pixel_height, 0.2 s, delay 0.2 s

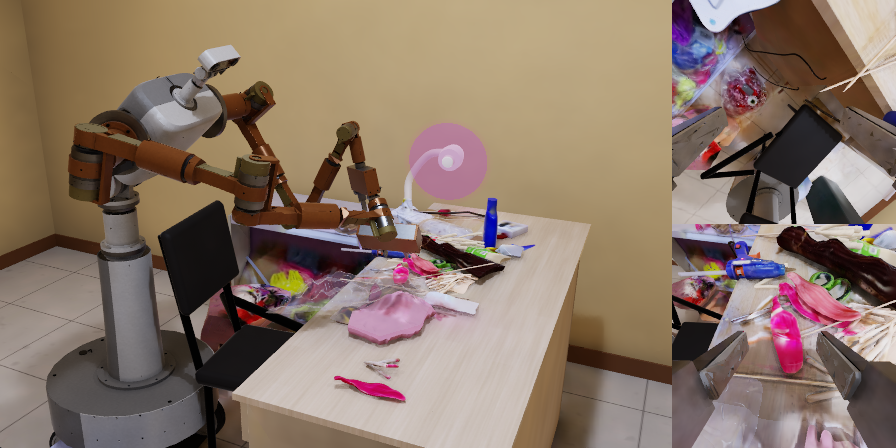R 163 729 1764, 23 71 67, 95 -2 -30, 50. L 113 763 2226, 22 97 -8, 33 -15 -93, 84. Camera 824, 0 34 94, 100 0 0

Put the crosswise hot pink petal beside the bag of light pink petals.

R398272036505501498501 L370210060
